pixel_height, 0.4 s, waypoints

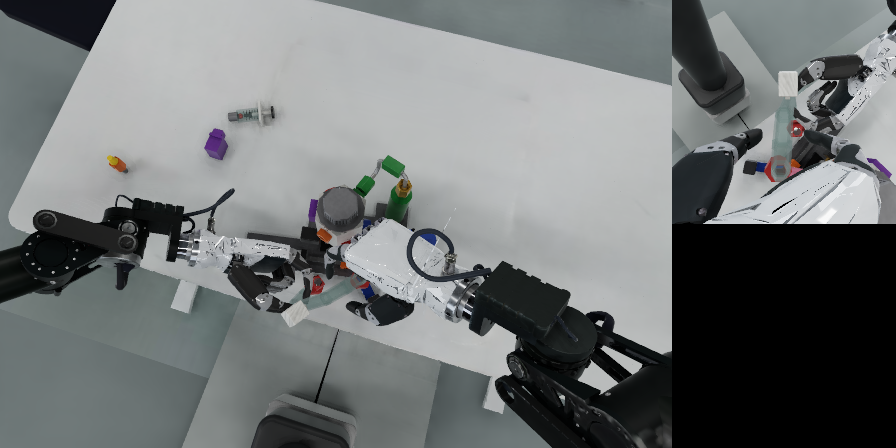R -6 566 77, -54 82 -19, -56 -18 81, 36, tips -1 99 197, -1 166 206, -11 117 143, -31 122 144, -48 129 144. L -62 639 66, 69 -9 -72, 68 45 59, 15, tips 26 108 197, 28 155 205, 31 119 145, 50 121 142, 66 128 140. Camera 760, -2 96 27, 100 2 0

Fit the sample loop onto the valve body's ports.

R337292187500500500496t500500500 L300305121500500500485t500500500r500500500
